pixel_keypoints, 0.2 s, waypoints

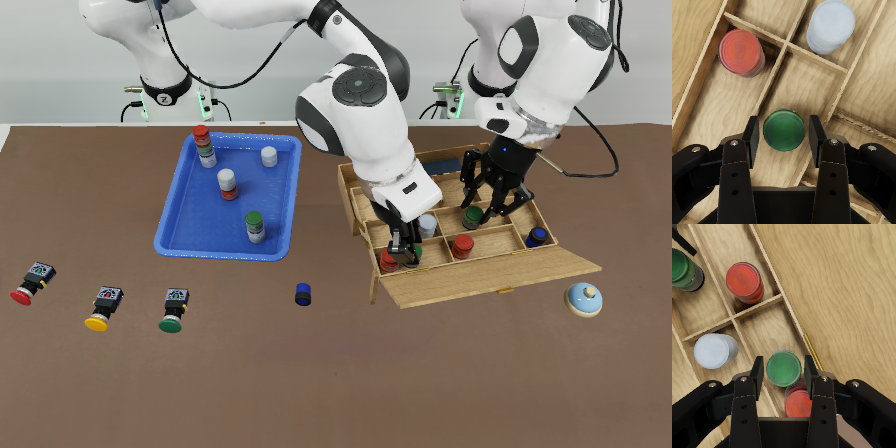R 132 42 888, 31 61 72, -22 79 -57, 41. L 252 -24 937, -29 71 64, -60 -65 46, 42. Camera 873, 1 -58 -81

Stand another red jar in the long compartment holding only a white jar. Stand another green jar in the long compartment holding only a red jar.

R562472499580515501575562498 L672401500628465499650496501
